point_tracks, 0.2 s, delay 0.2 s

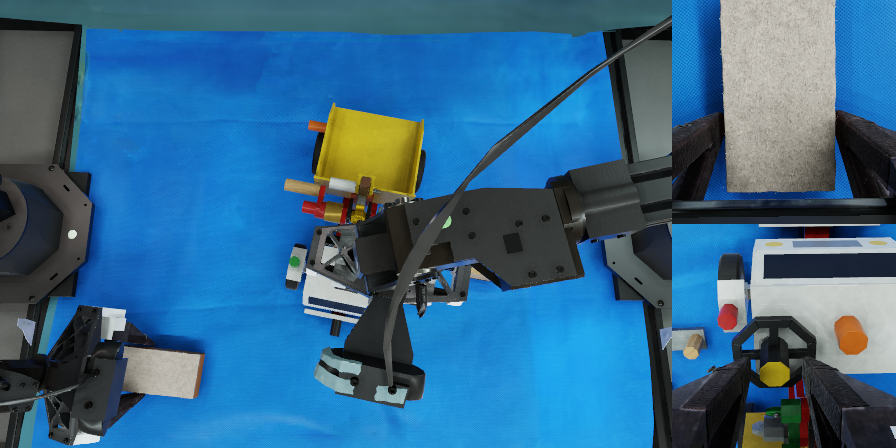R 49 56 516, -2 22 97, -98 -20 3, 28. L -257 193 606, 48 24 84, -11 97 -22, 61. Camera 657, 1 -23 -97
0: (393.7, 257.8, 0.399)
1: (400.1, 278.3, 0.515)
2: (358.0, 269.3, 0.517)
10: (52.3, 372.3, 0.505)
11: (136.6, 401.9, 0.598)
12: (148.8, 338.3, 0.615)

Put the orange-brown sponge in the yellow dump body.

0: (393.5, 258.3, 0.401)
1: (398.8, 278.0, 0.517)
2: (360.3, 270.0, 0.519)
10: (52.4, 372.0, 0.505)
11: (136.9, 400.5, 0.598)
12: (148.7, 339.1, 0.615)
